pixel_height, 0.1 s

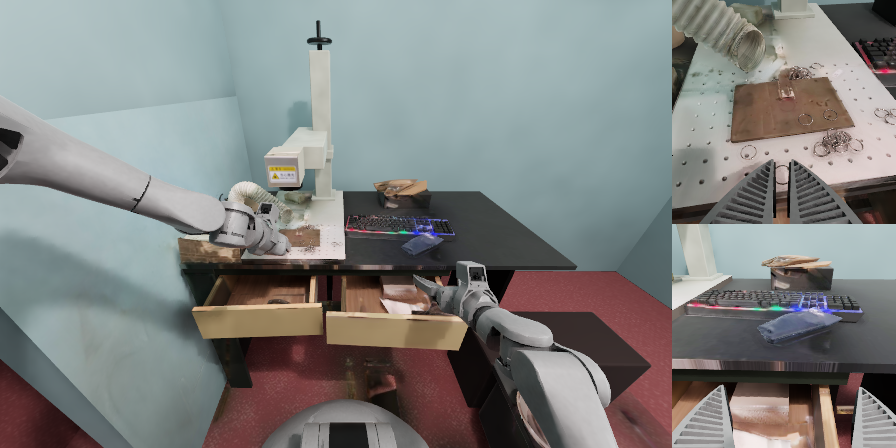R 297 501 544, 0 41 91, 100 0 0, 119. L -170 472 656, 11 70 71, 99 0 -15, 13. Base. Camera 510, 0 50 87, 100 0 0

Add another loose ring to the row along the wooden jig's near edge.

R437279009500500500500 L285247041500499500496 B500500500
